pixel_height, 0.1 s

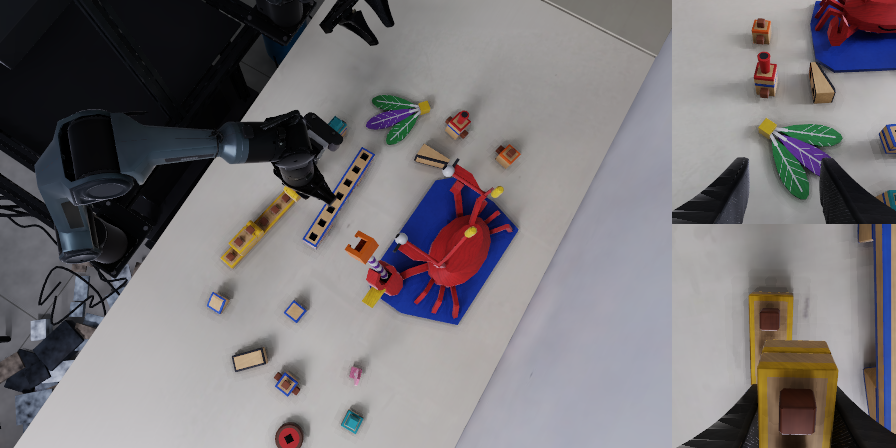R -66 880 270, 0 100 1, 75 1 -66, 31. L 76 760 518, 61 63 -48, -63 1 -78, 41. Camera 964, 0 98 21, 100 0 0

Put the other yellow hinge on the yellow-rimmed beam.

R303177082499501499469 L379029203500500500501
